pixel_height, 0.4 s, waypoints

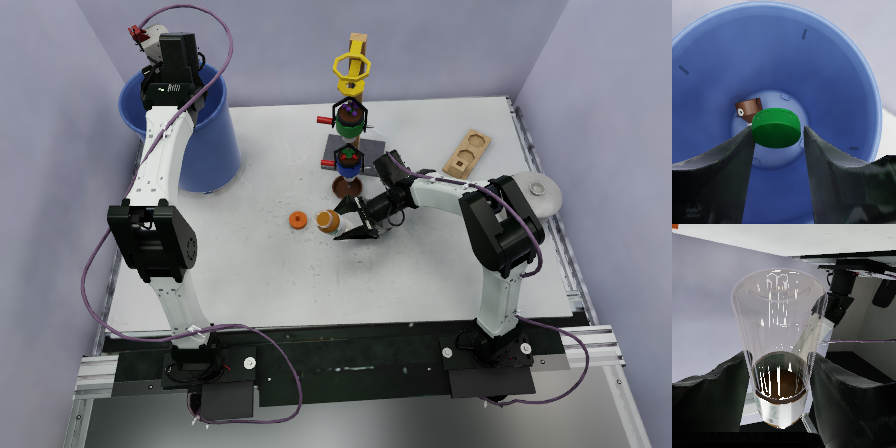R -6 834 434, -84 46 -27, 38 16 -91, 51. L -351 660 681, -50 46 73, 80 -6 59, 41. Camera 957, 0 88 47, 100 0 0

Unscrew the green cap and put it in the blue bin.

R335228123500500500459 L175096279499494508459
